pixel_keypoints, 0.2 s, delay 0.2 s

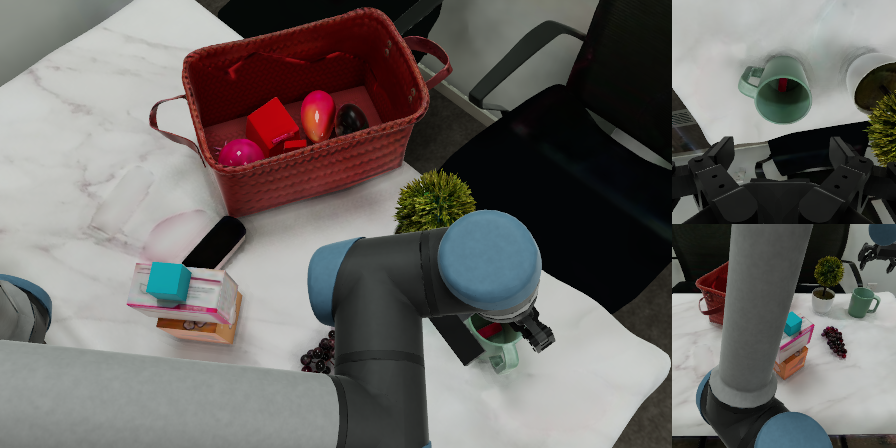R 210 93 708, 32 23 92, -55 -75 38, 85. Camera 896, 0 -45 -89

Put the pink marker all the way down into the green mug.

done
